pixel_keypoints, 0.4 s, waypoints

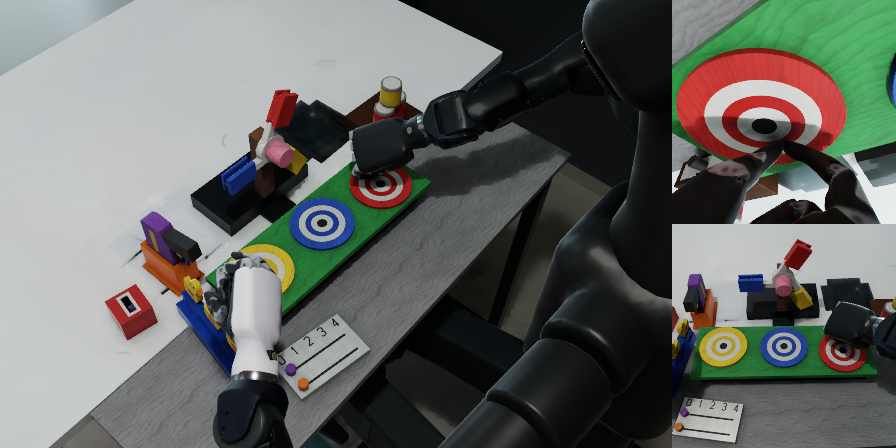R 62 -84 1314, -13 24 96, -96 21 -18, 0, tips 12 106 164, 14 128 181, -2 93 119, -22 96 123, -41 100 123. L -152 72 983, -58 -22 79, 52 -84 14, 52, tips 31 96 166, 32 169 174, 30 105 106, 50 108 102, 68 113 99. Camera 1036, 0 -62 -78

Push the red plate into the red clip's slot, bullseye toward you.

R547405506540436505530439505t500499500i500500500 L433620500404543501373615500t500502500i500498500
